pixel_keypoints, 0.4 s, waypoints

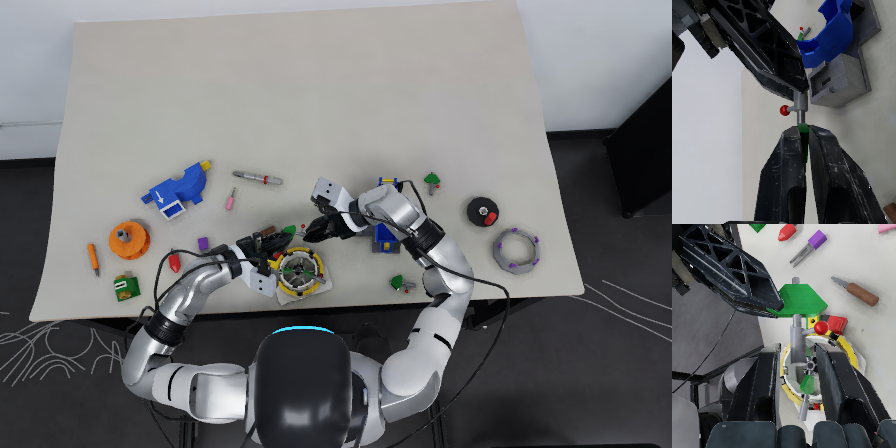R -51 19 937, -80 32 51, 20 -65 73, 20. L -93 27 931, 78 -37 50, -8 74 67, 5. Camera 1051, -1 -34 -94

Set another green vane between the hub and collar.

R535478488479522486485498491 L395560500451526498451516502
